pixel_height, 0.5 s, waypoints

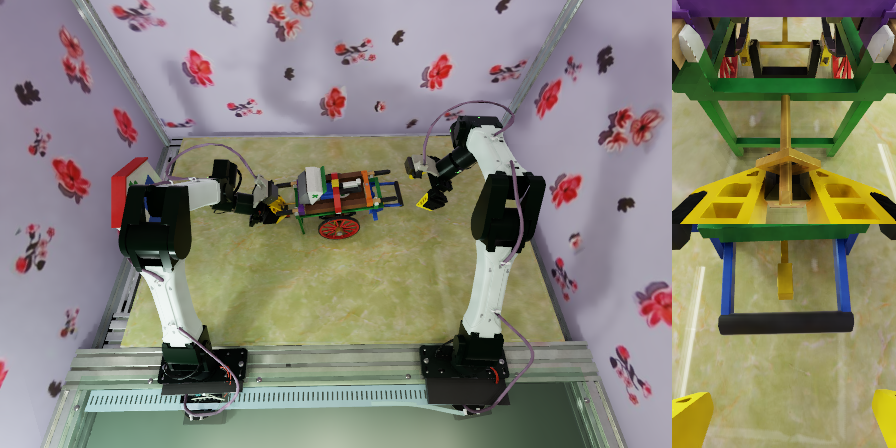R 224 742 543, -58 81 -6, -10 0 99, 93. L -150 781 501, 90 44 9, 10 0 -99, 20. Camera 847, 0 86 50, 100 0 0

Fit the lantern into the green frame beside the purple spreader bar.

R417189106500500499501 L284211061501500500480
